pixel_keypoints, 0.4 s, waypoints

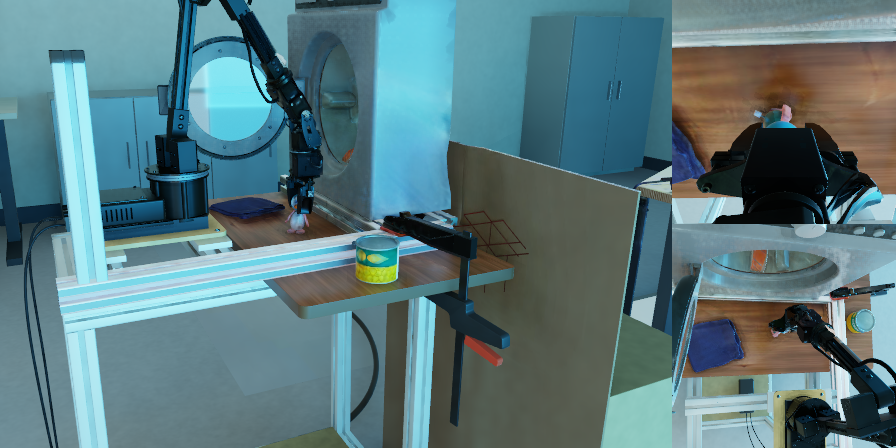R -66 -37 1149, -1 96 29, 41 27 -87, 37. Camera 355, 1 -96 -29

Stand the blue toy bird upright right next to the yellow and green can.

R466331478461429477471438481
